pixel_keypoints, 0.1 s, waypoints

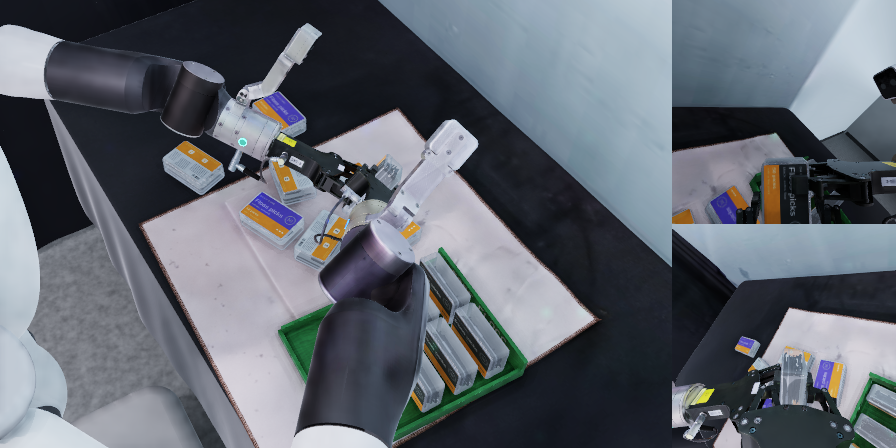R 59 -52 992, 12 -37 92, 75 65 16, 29. L 38 -45 1019, 89 45 5, -13 37 -92, 68. Camera 932, 0 -61 -79

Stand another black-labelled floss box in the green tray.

R551504498550446501562461496 L431370504507449503515416507
